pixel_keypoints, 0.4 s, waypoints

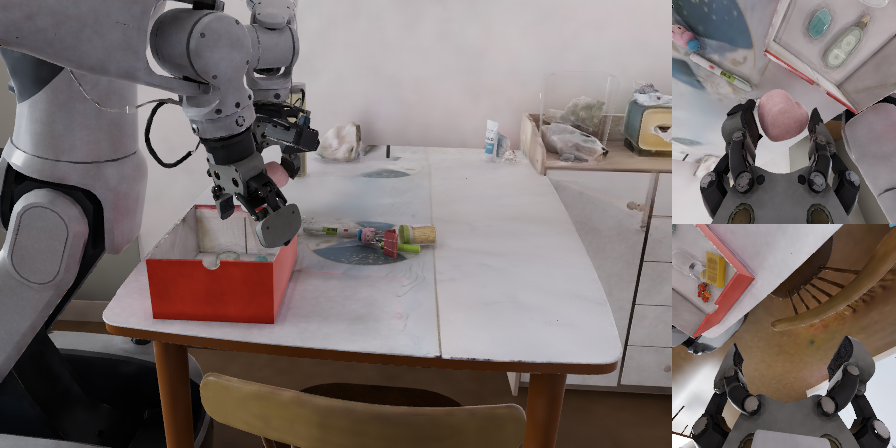R -102 11 841, 19 84 51, 69 26 -68, 119. L -126 -90 1263, -1 93 36, -88 17 -45, 66. Camera 512, 0 -93 -36

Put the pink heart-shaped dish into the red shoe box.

R396387500389492502457536498 L402350439393448450417444431
